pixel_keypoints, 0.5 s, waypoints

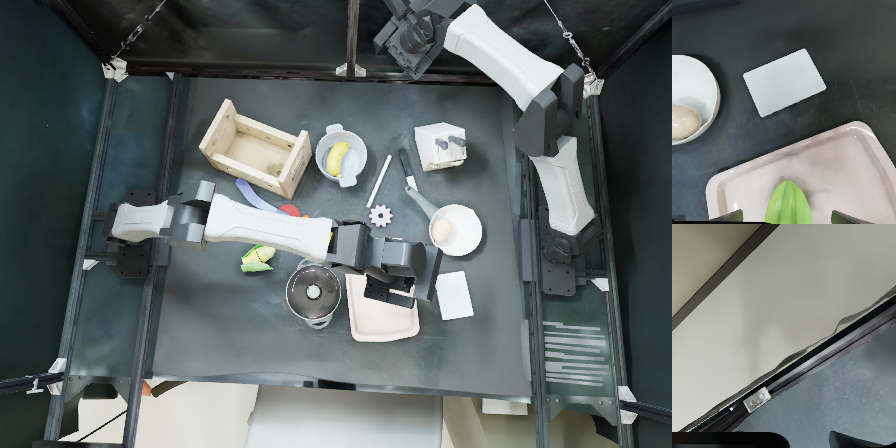R 123 -361 966, -6 -21 97, 75 63 19, 72. L 113 106 900, 53 32 78, -27 94 -20, 74. Camera 983, 0 -23 -97

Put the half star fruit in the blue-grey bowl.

R569241499540231497571278501
